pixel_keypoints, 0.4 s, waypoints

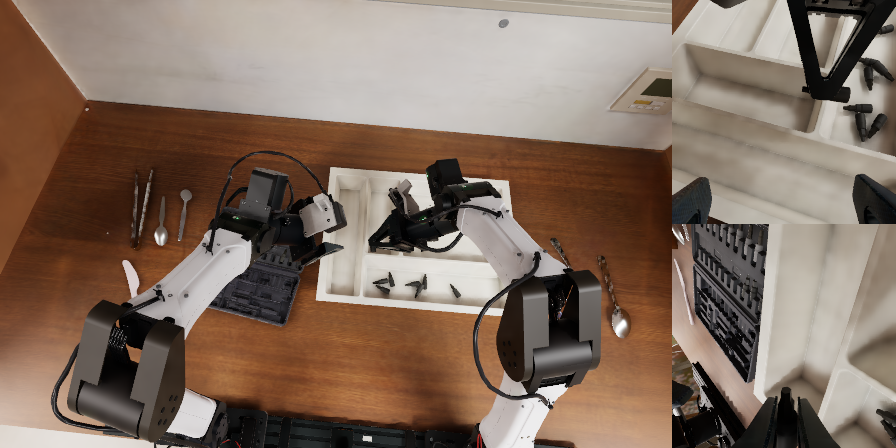R 81 37 792, -76 31 57, 65 26 72, 11. L -6 17 768, 74 6 67, 24 90 -35, 68. Camera 845, 2 -43 -90

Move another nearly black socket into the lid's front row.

R582492489524515477530519474 L454507500509546489503483486
